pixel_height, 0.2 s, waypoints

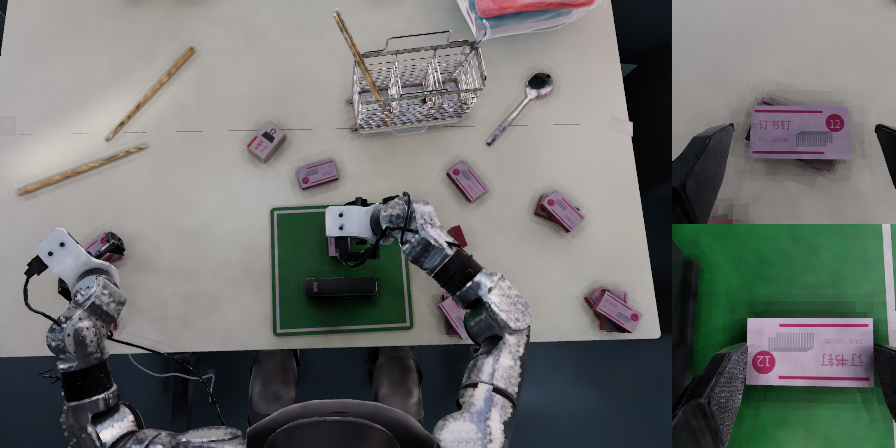R 18 841 158, -59 81 -1, -3 0 100, 68. L -395 802 124, -47 71 53, 75 0 67, 81. Camera 863, 1 98 21, 100 -1 0

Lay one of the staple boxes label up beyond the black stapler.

R342237017500500499487 L093253047500500501501
